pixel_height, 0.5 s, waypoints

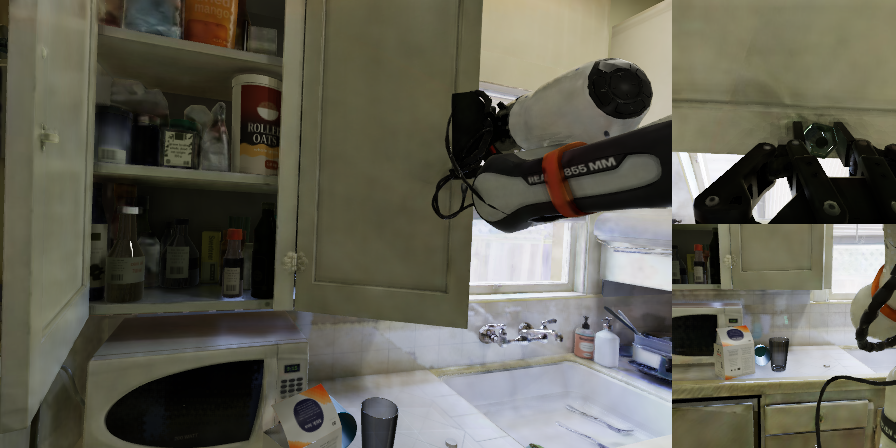R 265 -153 680, -7 -1 100, -5 -100 -1, 31. Camera 746, 0 1 100, 100 -4 0

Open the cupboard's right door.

R464140899498504505469
